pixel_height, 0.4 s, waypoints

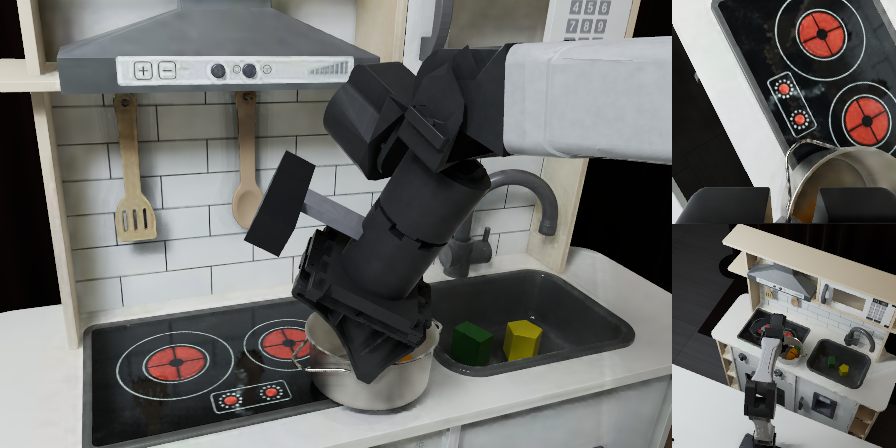R 42 299 409, -41 89 20, 11 -16 98, 4. Camera 417, 2 39 92, 100 -5 0

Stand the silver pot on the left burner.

R367351133503500502496
